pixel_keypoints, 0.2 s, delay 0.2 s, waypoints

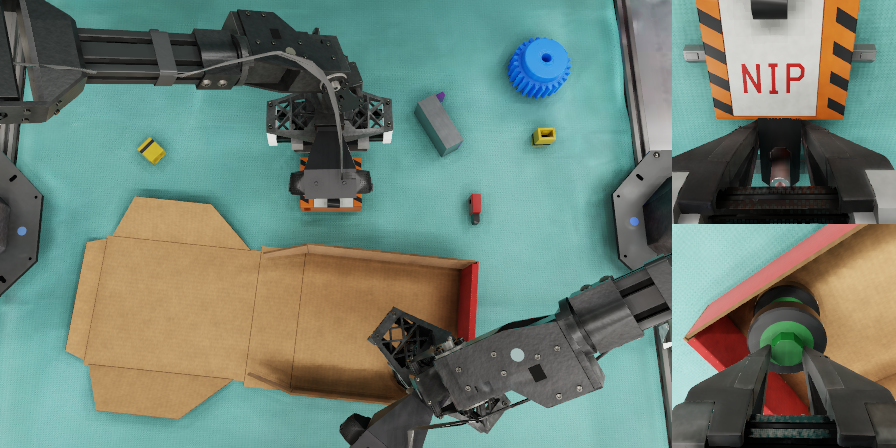R 106 166 700, -1 20 98, -77 -62 12, 21. L -8 -103 802, 0 29 96, -100 2 0, 28. Camera 786, 2 -22 -98

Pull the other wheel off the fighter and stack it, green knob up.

R607715517593720516581704512 L492327513486390511500390511
